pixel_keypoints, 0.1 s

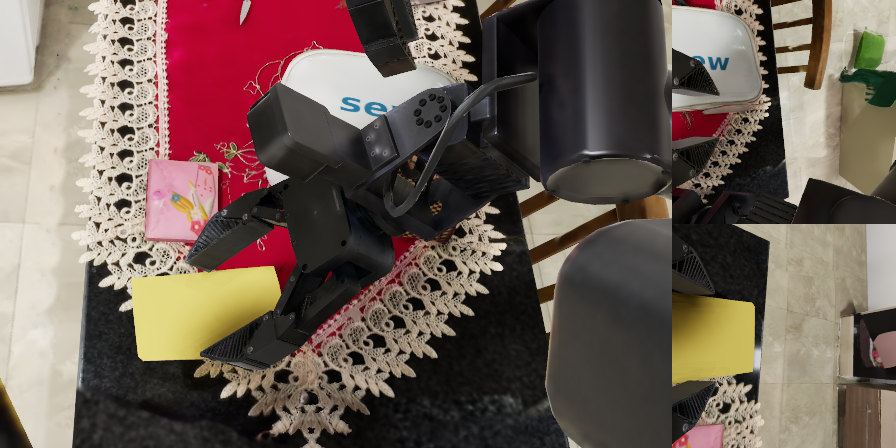R -101 67 704, -76 49 43, -22 -81 54, 77. L 47 -137 701, 36 72 59, -11 66 -74, 39. Camera 697, 18 -52 -84

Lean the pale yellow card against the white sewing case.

R531479507415671483392536482 L471096473535294473550220474
